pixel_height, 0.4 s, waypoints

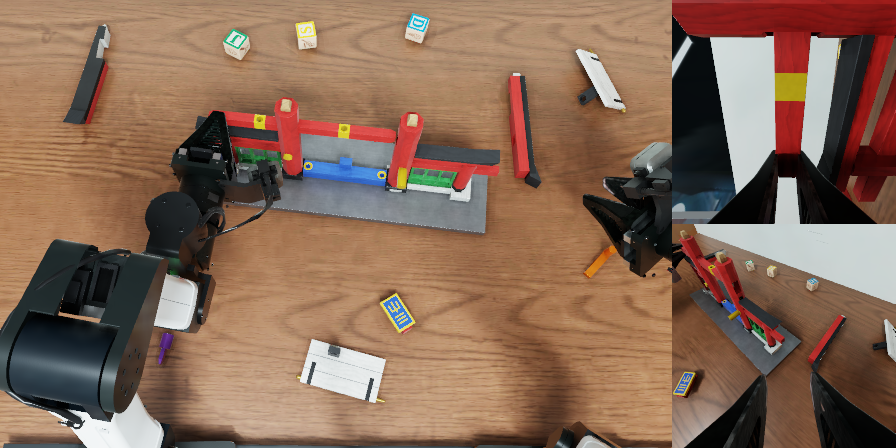R 317 666 274, -55 49 67, 77 -1 64, 34. L -143 729 397, 14 1 99, -1 100 -1, 16. Camera 885, 1 94 33, 100 -1 0

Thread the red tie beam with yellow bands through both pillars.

R603195219500500500501 L222122157501498499497
